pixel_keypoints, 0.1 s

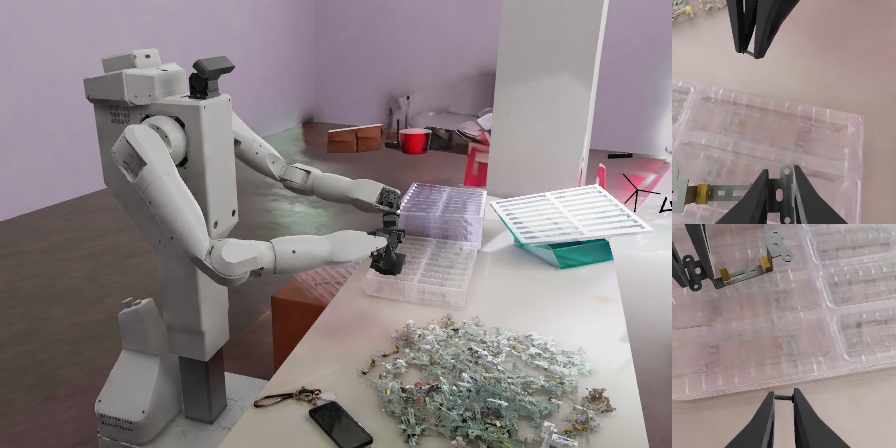R 191 154 1913, 35 44 83, 88 15 -45, 12. L 181 109 2015, -8 90 -43, -99 -4 11, 15. Base. Camera 912, 0 -94 -34

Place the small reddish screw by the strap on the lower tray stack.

R549551514555570513561572515 L554502502551549502556549503 B500500500
